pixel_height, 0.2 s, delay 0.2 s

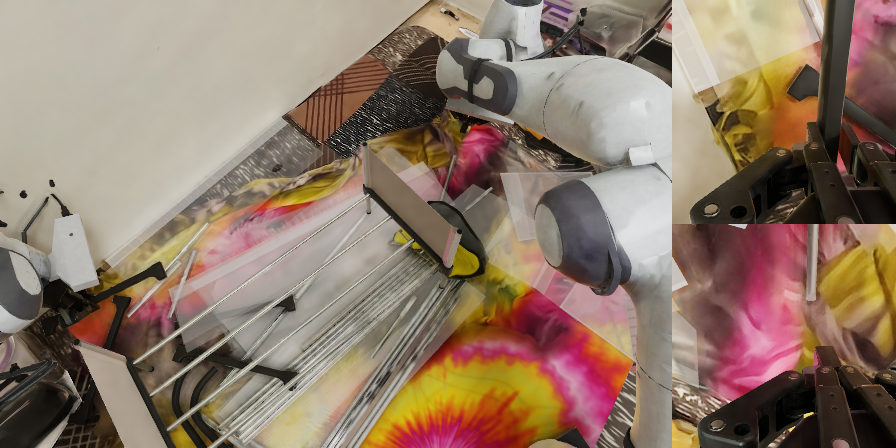R 304 810 654, 1 100 1, -94 0 34, 1. L -474 809 229, 9 100 4, 46 0 -89, 18. Camera 890, 0 90 44, 100 0 0

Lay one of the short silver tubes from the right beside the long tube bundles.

R458149060499501500527 L104294111501525501482
